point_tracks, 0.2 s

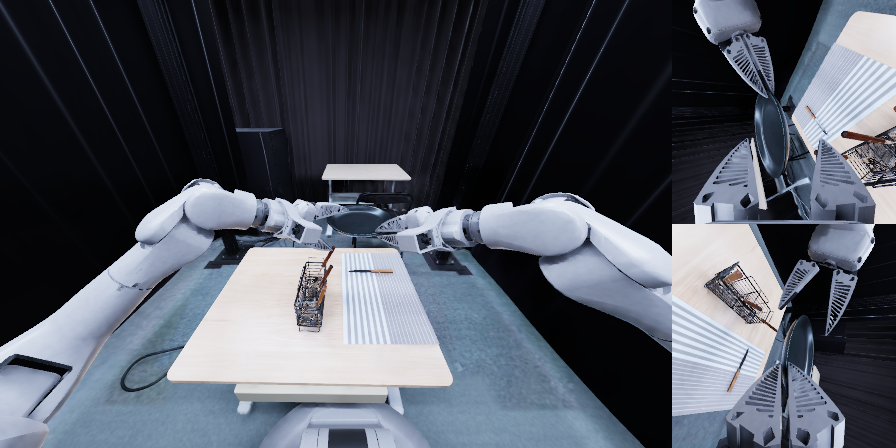R 132 25 549, -47 7 88, -27 -96 -6, 9. L 2 15 569, 65 15 74, -37 92 14, 119. Base. Camera 626, 0 -87 -50
0: (415.7, 230.9, 0.443)
1: (382.5, 237.3, 0.550)
2: (379.9, 227.9, 0.548)
10: (306.0, 223.1, 0.480)
11: (328.3, 249.6, 0.579)
12: (345.2, 207.6, 0.559)
base: (0.000, 0.000, 0.000)

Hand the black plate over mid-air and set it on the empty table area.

0: (415.4, 231.1, 0.443)
1: (381.9, 236.1, 0.550)
2: (380.1, 229.6, 0.548)
10: (306.0, 223.1, 0.480)
11: (328.4, 249.2, 0.579)
12: (345.1, 207.9, 0.559)
